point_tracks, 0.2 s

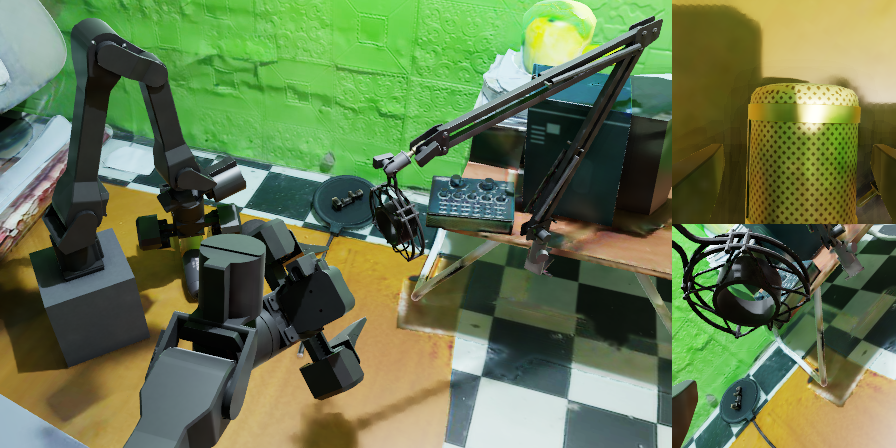R 2 71 766, 58 -25 77, 47 88 -7, 85. L -281 38 1335, -14 46 88, 96 -15 24, 62. Camera 927, 0 -76 -64
0: (266.5, 327.1, 0.674)
1: (315.9, 246.2, 0.770)
2: (360.3, 329.8, 0.763)
10: (188.4, 214.2, 1.230)
11: (212.5, 240.2, 1.345)
12: (169.5, 247.0, 1.325)

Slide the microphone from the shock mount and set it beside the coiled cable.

0: (266.4, 327.0, 0.674)
1: (315.8, 245.8, 0.771)
2: (360.4, 330.3, 0.763)
10: (187.9, 214.2, 1.230)
11: (211.7, 240.2, 1.345)
12: (169.1, 247.3, 1.325)
